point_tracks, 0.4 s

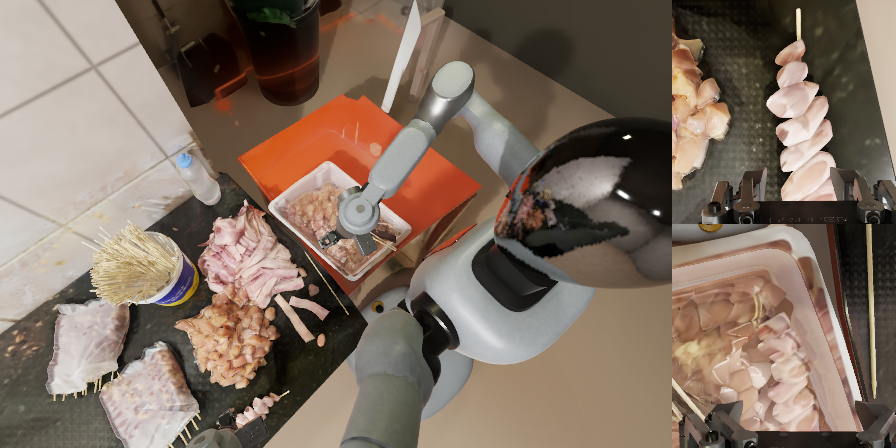R -3 54 991, -21 27 94, -87 38 -30, 85. L -243 502 792, -14 35 93, 48 84 -24, 51. Camera 1003, 0 -40 -92
0: (343.9, 231.6, 0.879)
1: (349.5, 234.5, 1.007)
2: (320.2, 248.0, 0.975)
10: (230.8, 437.7, 0.681)
11: (244.9, 438.3, 0.784)
12: (233.4, 410.4, 0.801)

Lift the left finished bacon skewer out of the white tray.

0: (342.9, 234.9, 0.899)
1: (345.4, 237.8, 1.024)
2: (323.6, 247.2, 1.002)
10: (230.8, 437.7, 0.681)
11: (244.9, 438.5, 0.783)
12: (233.3, 410.3, 0.801)
